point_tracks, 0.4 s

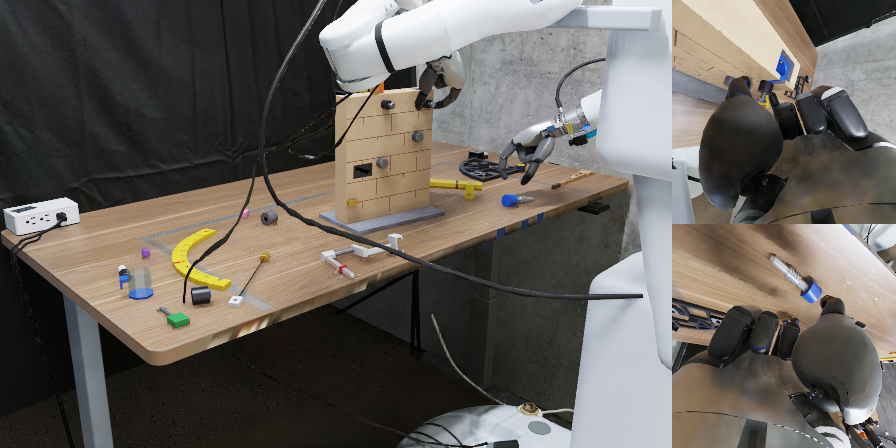R 439 -111 1657, -12 96 25, 54 27 -80, 48, tips -85 -135 225, -82 -192 226, -38 -138 130, -17 -140 127, 0 -149 119. L 205 -269 1538, -43 41 80, 83 -18 54, 36, tips -57 147 220, -57 193 221, -22 149 125, -2 151 121, 15 158 110. Camera 496, 0 -95 -32
0: (526.1, 129.1, 1.627)
1: (506.4, 175.3, 1.684)
2: (527.3, 181.4, 1.630)
3: (-0.085, -0.135, 0.225)
4: (-0.082, -0.192, 0.226)
5: (-0.038, -0.138, 0.130)
6: (-0.017, -0.140, 0.127)
7: (0.000, -0.149, 0.119)
10: (457.6, 73.6, 1.442)
11: (436.3, 103.8, 1.553)
12: (417.6, 106.0, 1.523)
13: (-0.057, 0.147, 0.220)
14: (-0.057, 0.193, 0.221)
15: (-0.022, 0.149, 0.125)
16: (-0.002, 0.151, 0.121)
17: (0.015, 0.158, 0.110)

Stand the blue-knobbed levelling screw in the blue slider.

0: (524.6, 133.3, 1.629)
1: (504.6, 179.1, 1.687)
2: (526.1, 185.6, 1.631)
10: (457.7, 72.7, 1.442)
11: (437.0, 102.6, 1.555)
12: (417.1, 105.0, 1.523)
